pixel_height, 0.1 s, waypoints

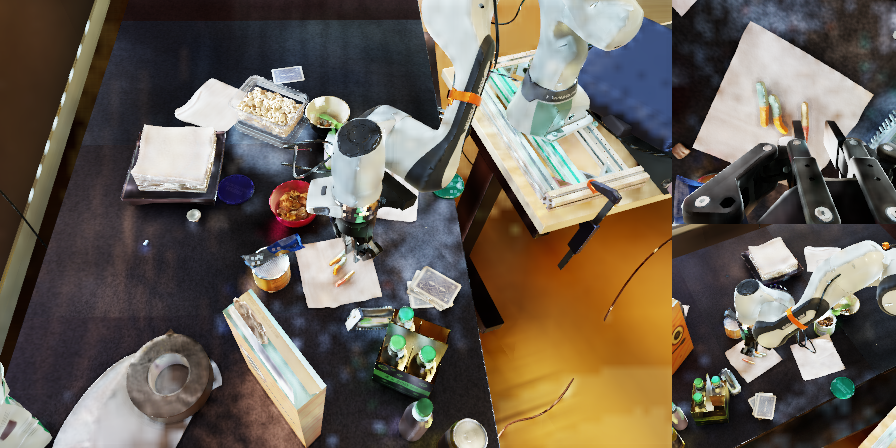R 46 925 530, 2 100 -1, 64 -2 -77, 23. Camera 1016, 1 84 54, 100 -1 0

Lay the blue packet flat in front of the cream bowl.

R348259083501497501499
